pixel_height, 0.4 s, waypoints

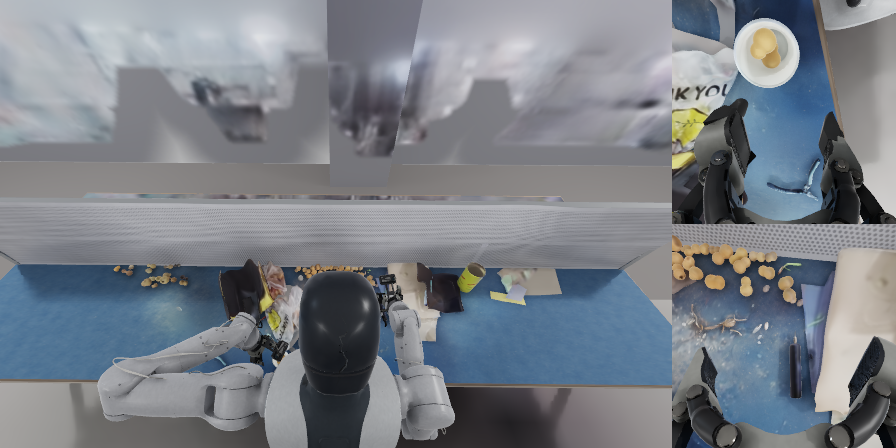R 229 1089 559, -14 57 81, 99 2 15, 121. L -286 1148 294, 20 98 -8, -34 -1 -94, 59. Camera 1295, 0 75 67, 100 0 0

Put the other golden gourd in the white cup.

L264355149501500500501
